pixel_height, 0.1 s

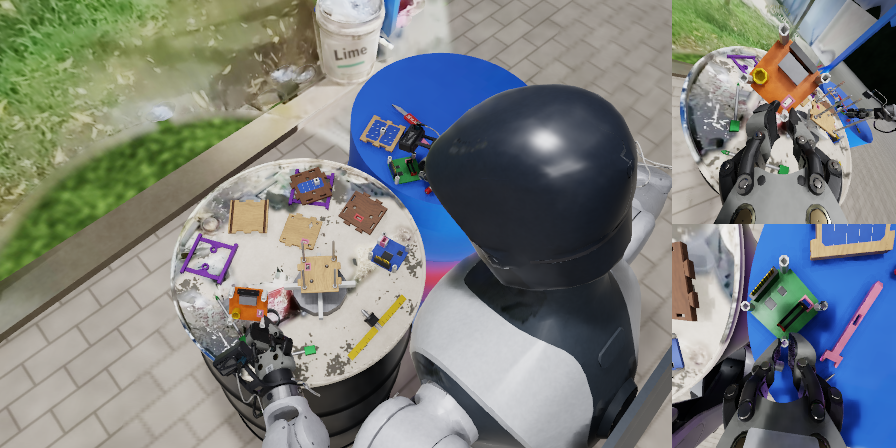R 223 1154 843, -42 87 26, 52 -1 86, 10. L -139 1070 414, -30 13 94, 77 -56 32, 11. Camera 1192, 0 86 52, 100 0 0

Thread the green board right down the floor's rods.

R424173047500500500490 L264324122500500500489
